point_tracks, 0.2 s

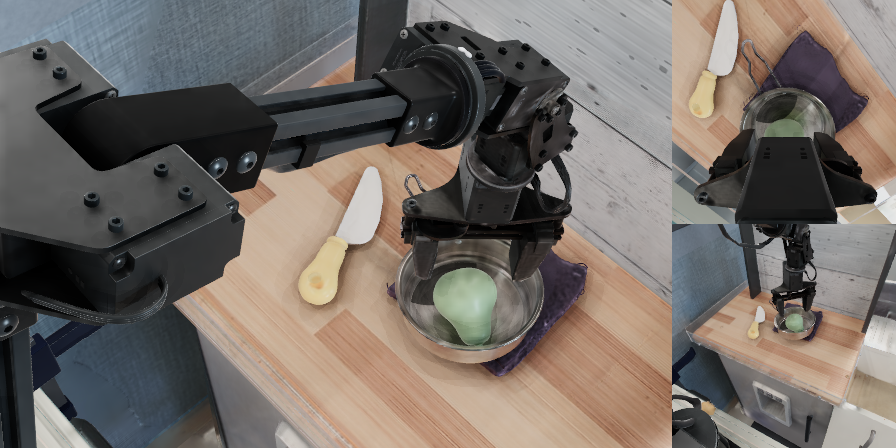R 88 21 634, -4 57 82, 100 1 4, 52. Camera 609, 0 -57 -83
0: (506.5, 135.0, 0.536)
1: (416.9, 255.7, 0.633)
2: (528.2, 257.0, 0.636)

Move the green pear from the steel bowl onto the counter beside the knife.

0: (503.2, 131.7, 0.538)
1: (417.9, 253.4, 0.635)
2: (529.0, 251.9, 0.637)
